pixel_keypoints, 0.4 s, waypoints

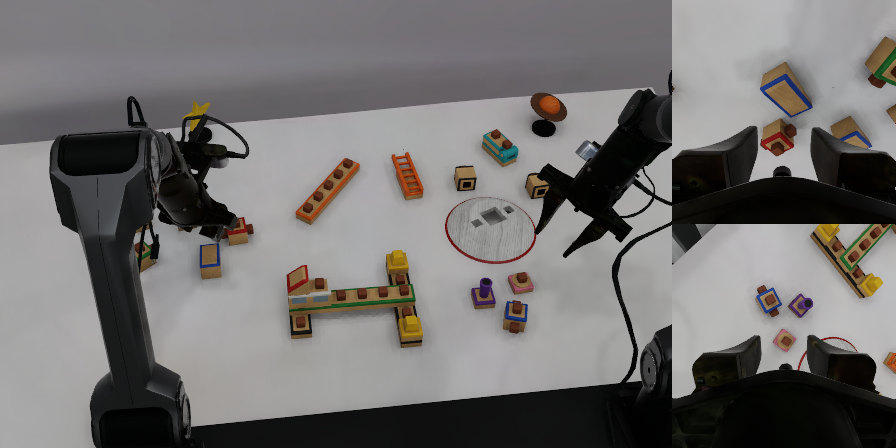R 315 18 1207, -38 69 61, -74 -63 24, 44. L -201 5 1290, 14 41 90, -92 -28 27, 43. Camera 1047, 0 -68 -73

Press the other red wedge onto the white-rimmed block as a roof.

R768428500738542500701496500 L315437534308489525350483541
